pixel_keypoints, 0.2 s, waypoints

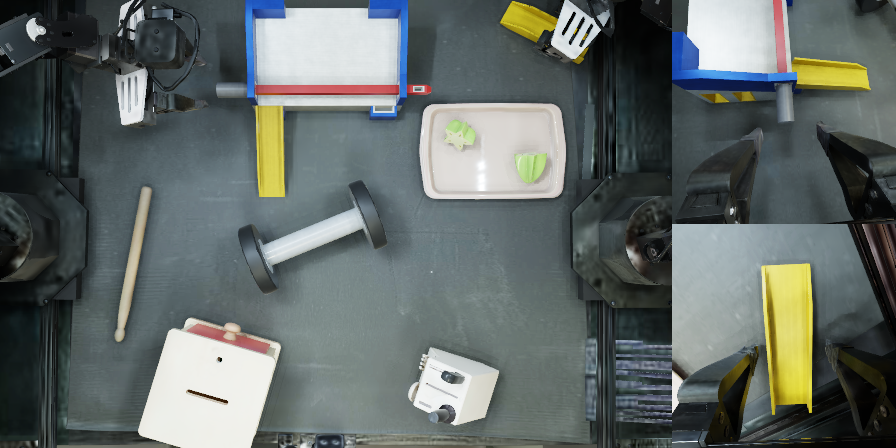R 336 -303 849, -17 -7 98, 50 -86 2, 60. L -190 -196 753, 63 2 77, 1 100 -4, 51. Camera 854, 1 -3 -100

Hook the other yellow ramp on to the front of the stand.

R761176503700249503726179502 L283256500364330500364250500
